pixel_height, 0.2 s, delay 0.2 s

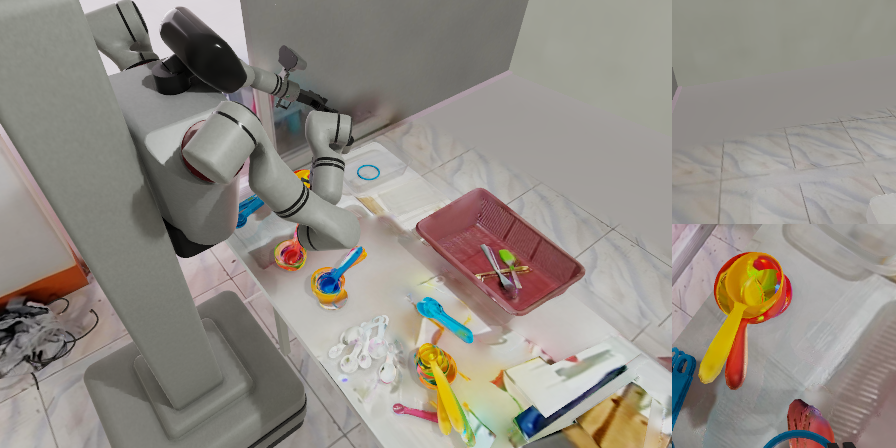R -53 867 854, -15 95 26, 93 22 -28, 4. L -23 837 1275, 71 59 39, 47 1 -88, 63. Camera 966, 0 73 68, 100 0 0

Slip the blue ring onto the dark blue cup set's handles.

R339213099475524498496
